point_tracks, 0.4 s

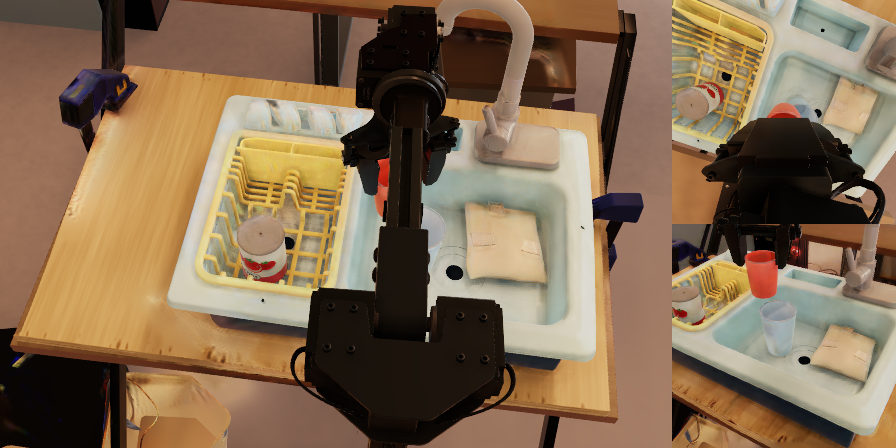R 55 -47 737, 0 59 80, 98 -18 13, 42. Camera 744, 0 -58 -82
0: (407.2, 71.0, 0.640)
1: (363.4, 177.2, 0.733)
2: (431.0, 165.5, 0.741)

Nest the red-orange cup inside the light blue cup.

0: (428.6, 80.8, 0.638)
1: (403.9, 180.5, 0.734)
2: (425.6, 177.0, 0.737)
